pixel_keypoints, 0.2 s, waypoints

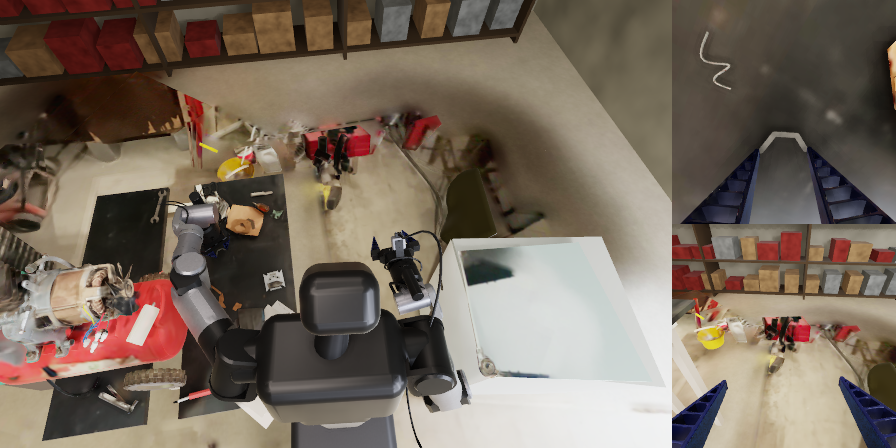R 189 41 1292, -20 -69 69, 98 -21 7, 103. L -449 108 1404, -3 46 89, 76 -57 32, 46. Camera 1272, -2 -50 -86

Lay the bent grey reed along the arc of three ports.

L377522500391535499380548501
